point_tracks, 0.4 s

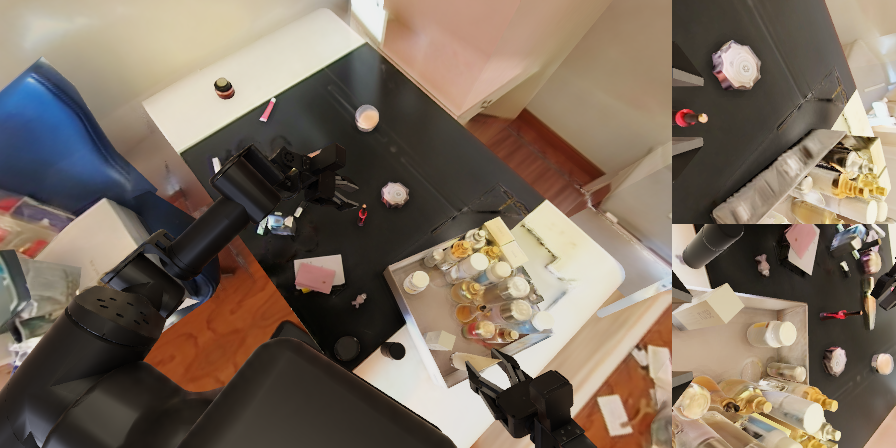R 286 270 607, -27 -36 89, 92 -36 13, 51. L 38 -67 777, 77 24 59, -2 94 -35, 40. Camera 862, 0 -35 -94
0: (535.3, 420.3, 0.500)
1: (467.5, 371.1, 0.602)
2: (499.2, 355.6, 0.612)
10: (312.1, 181.3, 0.706)
11: (351.4, 207.9, 0.767)
12: (351.5, 186.0, 0.787)

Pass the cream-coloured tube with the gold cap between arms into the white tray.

0: (530.7, 419.0, 0.510)
1: (473.4, 366.7, 0.615)
2: (486.8, 360.1, 0.619)
10: (312.1, 181.4, 0.706)
11: (351.3, 207.9, 0.767)
12: (351.5, 186.1, 0.787)
